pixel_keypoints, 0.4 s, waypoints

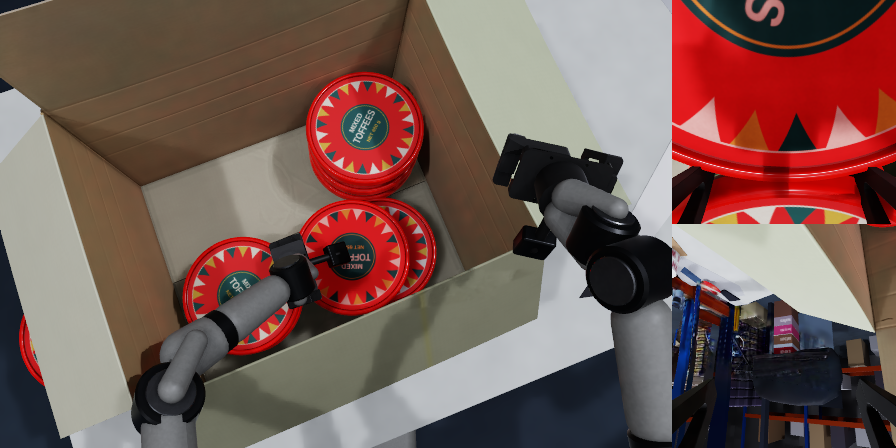R 274 -96 760, 16 -54 83, -97 -22 5, 89. L -79 103 1220, 1 18 98, 32 93 -18, 89. Camera 1356, 0 -19 -98

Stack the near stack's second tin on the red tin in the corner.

R726459500756404500668376500 L474547505486597504475517505
